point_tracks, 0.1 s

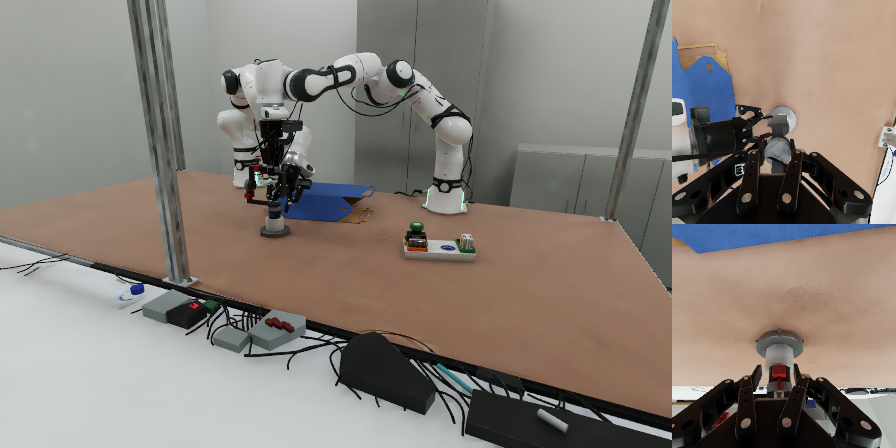R -209 -55 1428, -22 91 -34, 94 11 -32, 55. L -214 -181 1345, 1 95 31, -30 30 -91, 41. Camera 487, 0 -95 -32
0: (287.6, 180.4, 1.469)
1: (269.9, 208.1, 1.440)
2: (288.3, 210.0, 1.416)
10: (271.8, 135.8, 1.308)
11: (269.9, 173.0, 1.317)
12: (277.8, 169.9, 1.372)

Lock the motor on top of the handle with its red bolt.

0: (287.5, 180.4, 1.469)
1: (270.4, 208.2, 1.439)
2: (287.7, 210.0, 1.417)
10: (270.4, 137.6, 1.311)
11: (271.5, 173.6, 1.338)
12: (274.2, 172.5, 1.357)
